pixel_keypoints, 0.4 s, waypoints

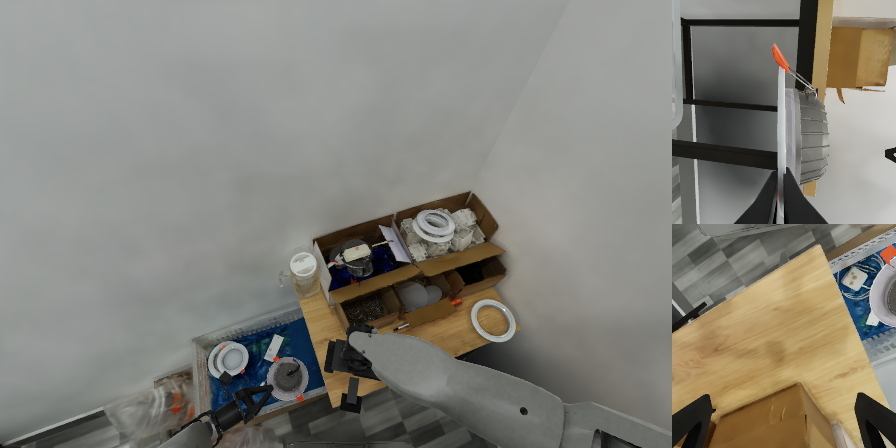R 45 343 805, -1 54 84, -99 -15 9, 89. L -186 462 924, 81 -35 47, 15 -65 -75, 4. Base. Camera 998, 0 -56 -83

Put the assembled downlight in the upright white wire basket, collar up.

R519698499539720499492707499 L395753552433715558433717550
